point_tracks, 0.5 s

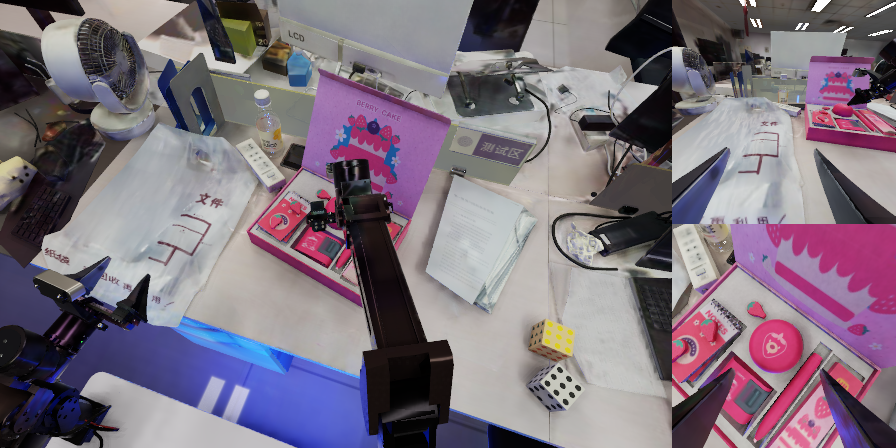R 22 -24 757, -7 -5 100, 99 -11 6, 88. L -387 86 633, 37 -76 53, 93 32 -20, 88. Camera 756, 0 -52 -85
0: (352.4, 214.6, 0.638)
1: (321.5, 215.9, 0.754)
2: (370.3, 210.6, 0.761)
10: (73.4, 331.7, 0.569)
11: (148.6, 281.3, 0.622)
12: (101.1, 261.0, 0.644)

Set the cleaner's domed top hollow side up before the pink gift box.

0: (349.1, 211.9, 0.668)
1: (319.8, 213.6, 0.784)
2: (366.7, 208.4, 0.791)
